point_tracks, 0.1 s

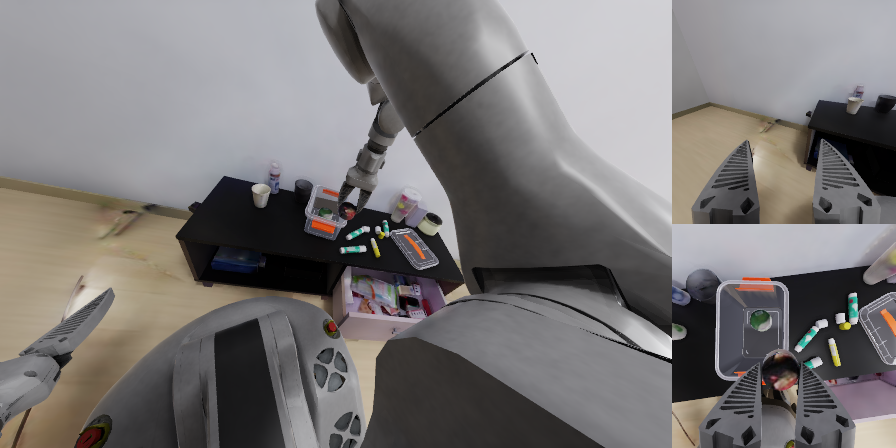R 47 -64 709, -28 63 72, 95 29 11, 65. L -475 140 315, -52 -38 77, 85 -13 51, 119. Base. Head -31 47. Camera 873, 28 -70 -66
0: (360.3, 181.7, 0.622)
1: (337.9, 203.6, 0.705)
2: (359.2, 210.4, 0.714)
10: (-13.1, 380.7, 0.222)
11: (112.7, 294.4, 0.350)
12: (-23.3, 324.1, 0.279)
base: (0.000, 0.000, 0.000)
head: (-0.549, 0.829)

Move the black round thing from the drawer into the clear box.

0: (353.5, 181.1, 0.627)
1: (337.5, 204.8, 0.712)
2: (348.7, 208.2, 0.716)
10: (-13.2, 380.7, 0.222)
11: (112.6, 294.4, 0.350)
12: (-23.4, 324.1, 0.279)
head: (-0.547, 0.826)
